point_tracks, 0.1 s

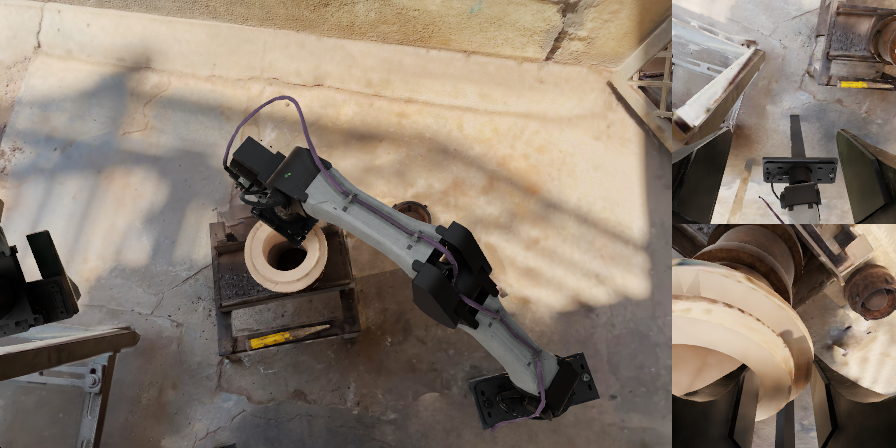R -57 8 959, -14 21 97, 57 -78 25, 38. L -372 92 657, -11 -20 97, 97 -23 7, 86. Camera 1328, 0 -28 -96
0: (310.1, 213.5, 0.842)
1: (294.7, 241.1, 0.951)
2: (313.6, 215.9, 0.966)
10: (-16.2, 337.6, 0.540)
11: (78.6, 288.0, 0.660)
12: (-8.4, 308.5, 0.653)

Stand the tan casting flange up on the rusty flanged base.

0: (312.1, 217.6, 0.856)
1: (294.7, 253.2, 0.958)
2: (317.0, 223.0, 0.981)
10: (-16.1, 337.5, 0.540)
11: (78.8, 287.9, 0.660)
12: (-8.3, 308.4, 0.653)
